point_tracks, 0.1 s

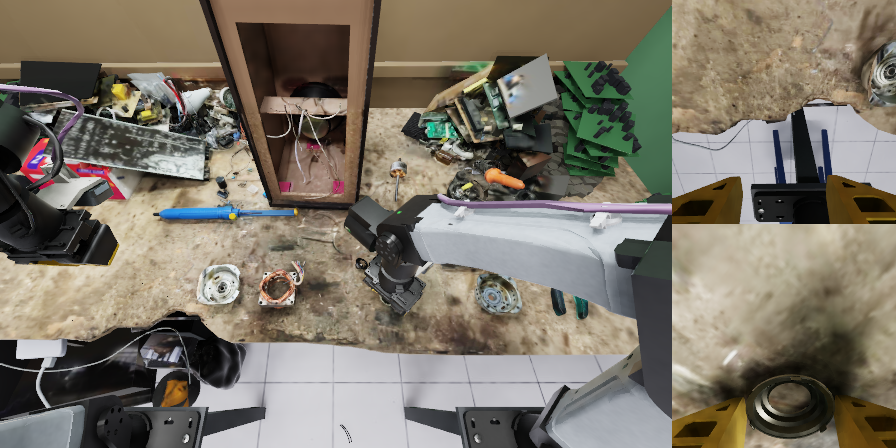R 105 141 550, 4 57 82, 71 56 -43, 39. L -364 51 412, 0 54 84, 100 -1 0, 37. Camera 556, 0 -53 -85
0: (397.6, 268.9, 0.452)
1: (377.8, 285.7, 0.563)
2: (401.3, 305.8, 0.538)
10: (9.6, 211.9, 0.311)
11: (109.5, 258.2, 0.412)
12: (70.7, 258.4, 0.412)

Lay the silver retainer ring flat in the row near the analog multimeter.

0: (397.8, 266.0, 0.451)
1: (383.4, 287.8, 0.556)
2: (391.2, 294.7, 0.548)
10: (9.3, 211.8, 0.311)
11: (109.4, 258.2, 0.412)
12: (70.6, 258.4, 0.412)
